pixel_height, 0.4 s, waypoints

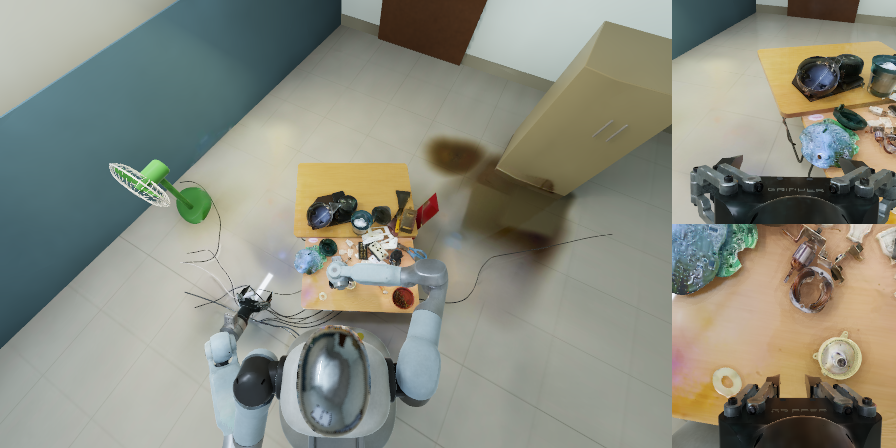R -5 1372 271, 0 100 -1, 99 0 14, 28. L -339 1181 230, 23 58 79, 96 -2 -27, 104. Camera 1432, -1 91 41, 100 1 0

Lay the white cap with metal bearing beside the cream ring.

R350283059501499500499
